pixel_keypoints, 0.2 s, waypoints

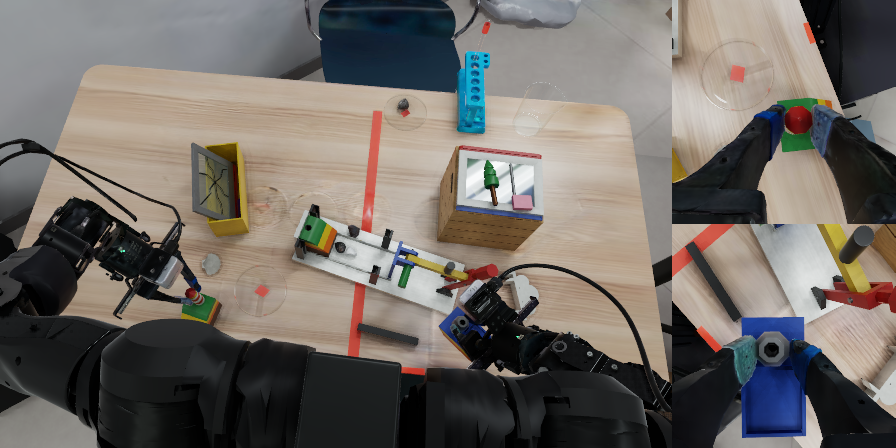R 195 155 745, -39 -6 92, 73 -63 27, 22. L -231 113 770, 63 56 54, -44 83 -35, 17. Camera 863, 0 -39 -92

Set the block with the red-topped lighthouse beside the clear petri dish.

R681682500620655504628642496 L298545507357613509364597501
